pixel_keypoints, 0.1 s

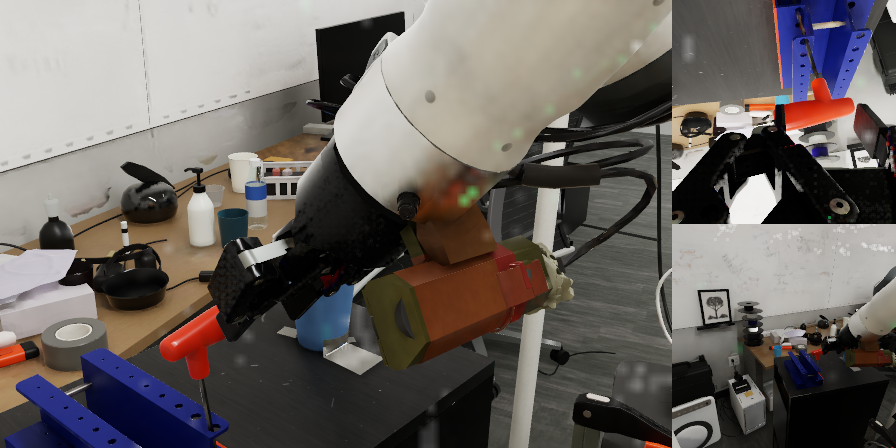R -51 62 502, -51 57 65, -71 15 -69, 54. Camera 674, 0 -94 -34

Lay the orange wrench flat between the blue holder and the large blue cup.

R483568527449667532363723532
